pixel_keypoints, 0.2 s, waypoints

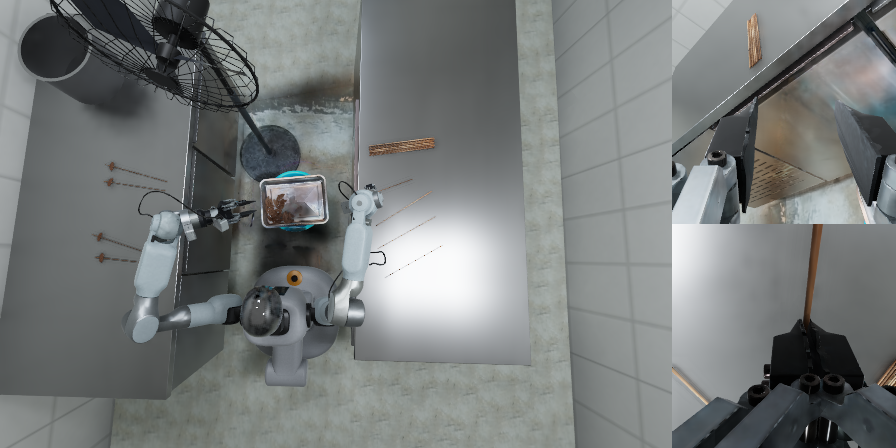R 167 -132 1256, 26 -23 94, -32 -94 -14, 2. L -313 -66 1127, 91 -25 34, -2 77 63, 39. Camera 2109, 0 -11 -99

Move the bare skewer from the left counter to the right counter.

R541454508547453505547449507 L385485500419485503416462497
